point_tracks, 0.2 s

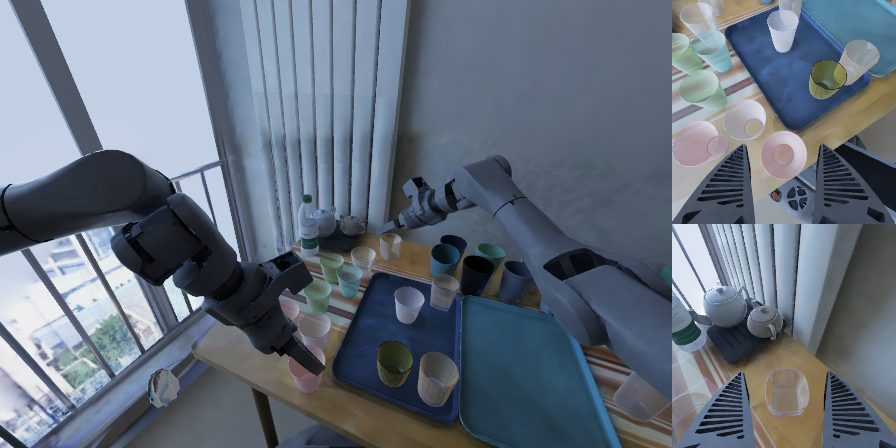R 189 16 898, -30 29 91, 91 -21 37, 103. L -60 235 516, 35 66 66, 57 41 -71, 93. Base. Camera 580, 0 -87 -50
0: (413.1, 217.5, 0.789)
1: (377.2, 233.1, 0.876)
2: (408.0, 224.9, 0.921)
10: (272.6, 320.3, 0.437)
11: (319.9, 370.9, 0.476)
12: (291.0, 327.3, 0.556)
base: (0.000, 0.000, 0.000)

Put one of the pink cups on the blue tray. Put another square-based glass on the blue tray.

0: (412.9, 218.4, 0.792)
1: (376.9, 233.7, 0.878)
2: (407.9, 225.3, 0.924)
10: (273.0, 321.0, 0.442)
11: (319.9, 370.4, 0.482)
12: (291.0, 327.0, 0.562)
